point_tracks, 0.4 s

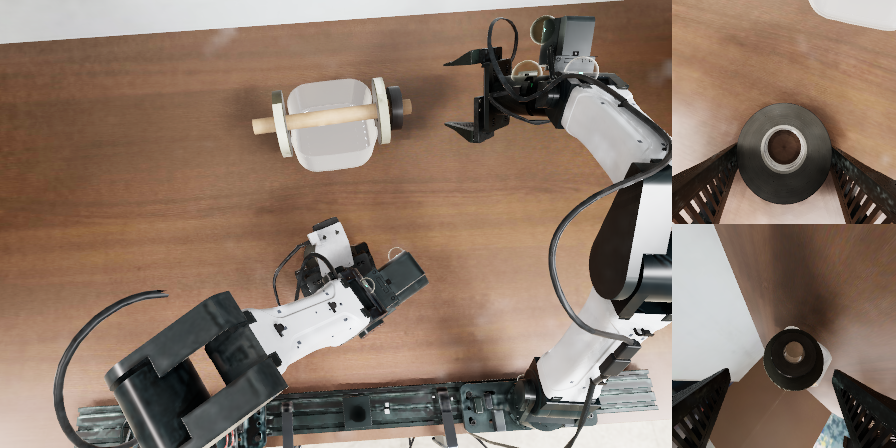R 191 -215 768, -69 -20 70, 10 93 36, 92. L -14 63 793, -26 -30 92, 91 -38 14, 76. Camera 791, -1 -31 -95
0: (520.5, 95.1, 0.684)
1: (450.5, 59.3, 0.748)
2: (451.2, 128.6, 0.788)
10: (348.0, 291.2, 0.684)
11: (353.4, 249.9, 0.800)
12: (302.1, 272.0, 0.787)

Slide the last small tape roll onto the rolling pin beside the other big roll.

0: (520.6, 95.1, 0.684)
1: (450.6, 59.1, 0.748)
2: (451.3, 128.8, 0.789)
10: (342.7, 282.6, 0.656)
11: (339.0, 246.2, 0.770)
12: (309.1, 259.6, 0.764)
